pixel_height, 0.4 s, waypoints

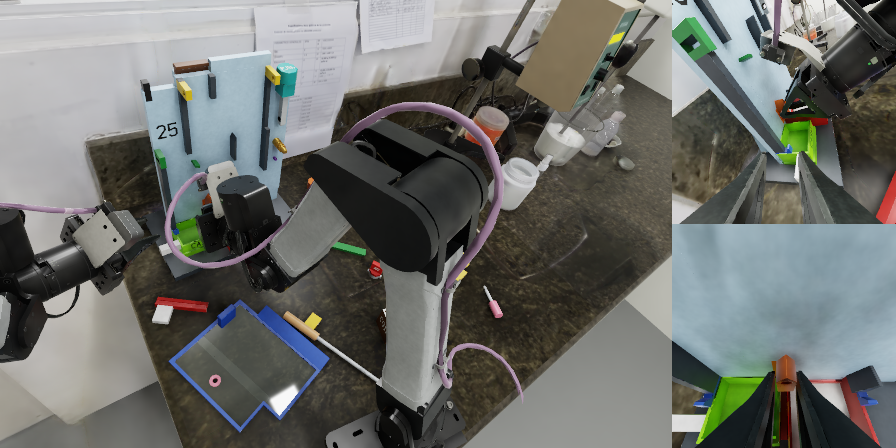R -118 525 465, -53 43 73, 81 -1 59, 17. L -197 489 369, 58 21 79, 69 40 -61, 26. Camera 597, 15 74 66, 98 -20 0

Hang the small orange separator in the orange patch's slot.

R212207075501499501499 L144232108500500500501
